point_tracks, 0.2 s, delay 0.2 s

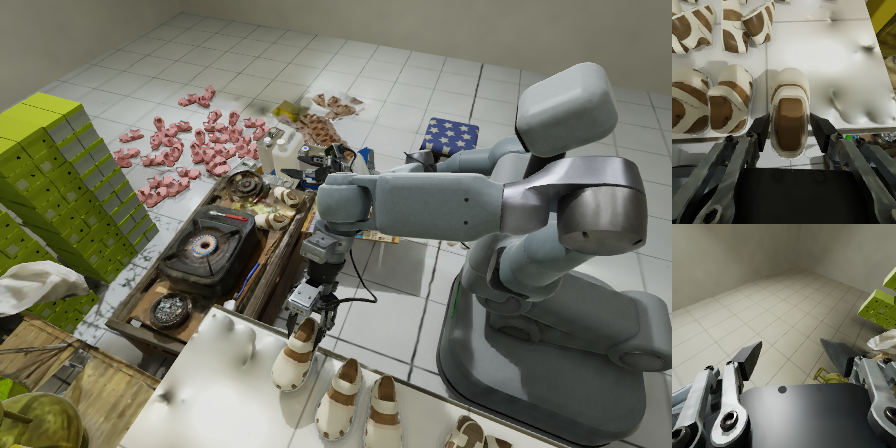R -103 -136 801, -83 -12 -55, -56 19 81, 84. L -67 230 690, -27 92 29, -90 -35 26, 52. Camera 1093, 0 -64 -77
0: (334.6, 174.7, 0.867)
1: (302.1, 156.7, 0.759)
2: (281.2, 171.7, 0.843)
10: (317.8, 288.4, 0.655)
11: (286.3, 333.2, 0.699)
12: (318.5, 349.2, 0.680)

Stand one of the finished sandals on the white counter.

0: (335.2, 177.5, 0.863)
1: (305.1, 161.5, 0.751)
2: (281.8, 173.4, 0.833)
10: (318.7, 297.1, 0.654)
11: (295.3, 348.8, 0.685)
12: (309.4, 355.6, 0.676)
